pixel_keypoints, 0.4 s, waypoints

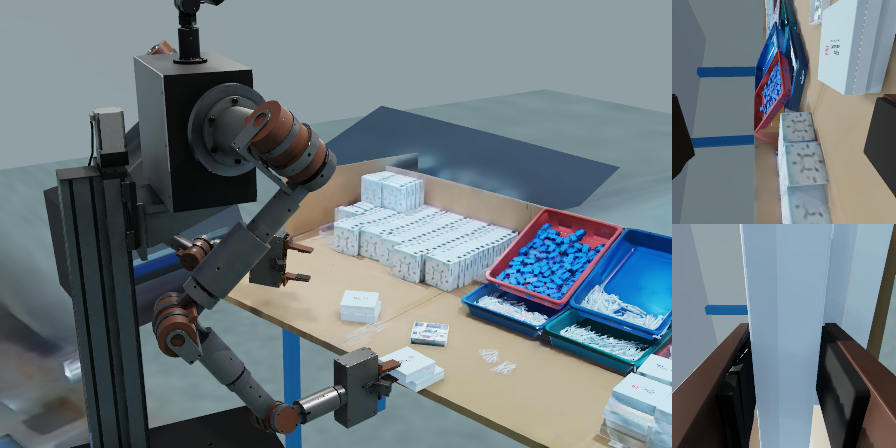R 121 314 1685, 77 -22 59, 1 94 34, 23. L -77 104 2032, 97 17 -16, -10 93 36, 72. Base. Camera 910, 0 -94 -34

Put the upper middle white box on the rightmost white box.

R516725496558690499558703494 L426548500469584500472536500 B500500500
